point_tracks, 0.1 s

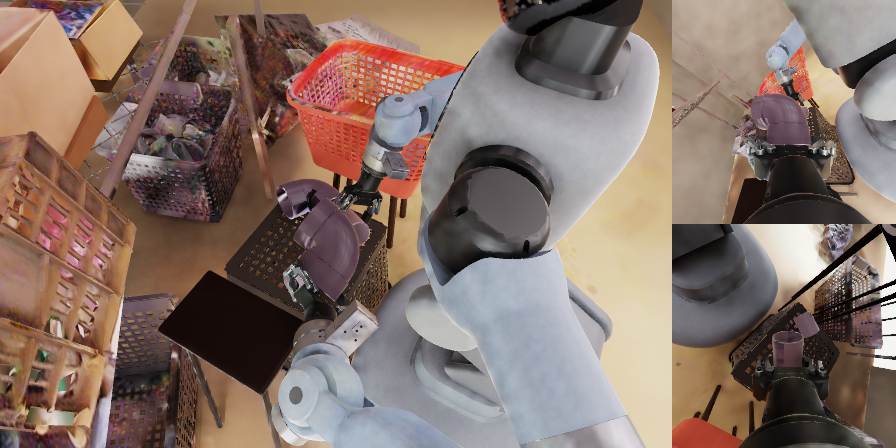R 27 8 1103, -34 74 57, -90 -8 -44, 64. L -28 90 806, -4 -38 92, 72 63 29, 97. Camera 1334, 0 -61 -79
0: (366.2, 188.2, 1.034)
1: (362.4, 228.6, 1.121)
2: (331.6, 226.1, 1.085)
10: (320.6, 313.0, 0.696)
11: (343.7, 294.4, 0.823)
12: (295.6, 254.7, 0.790)

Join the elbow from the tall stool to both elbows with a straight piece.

0: (365.3, 187.2, 1.045)
1: (355.8, 225.6, 1.127)
2: (340.5, 225.9, 1.107)
10: (324.3, 311.7, 0.709)
11: (339.3, 286.6, 0.830)
12: (308.4, 261.1, 0.808)
